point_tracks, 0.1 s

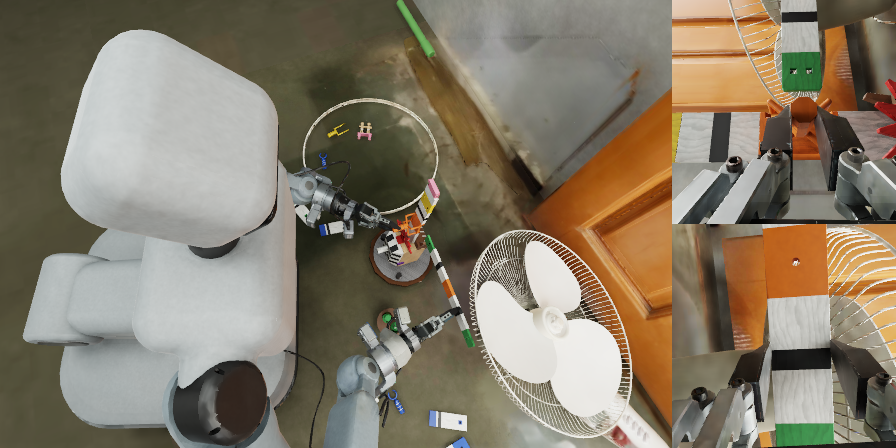R 298 221 969, 85 -46 26, 6 -40 -91, 40. L 167 13 1051, 91 39 -16, 0 38 93, 15. Camera 1290, 0 -38 -93
0: (416.0, 336.4, 0.938)
1: (449.6, 313.2, 0.997)
2: (457.7, 308.7, 0.942)
10: (356.8, 211.9, 1.071)
11: (395.8, 230.9, 1.067)
12: (397.6, 226.3, 1.036)

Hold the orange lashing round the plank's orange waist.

0: (416.1, 336.3, 0.938)
1: (452.3, 311.8, 0.978)
2: (455.0, 310.3, 0.960)
10: (359.6, 210.8, 1.073)
11: (398.9, 228.8, 1.063)
12: (400.0, 226.1, 1.044)
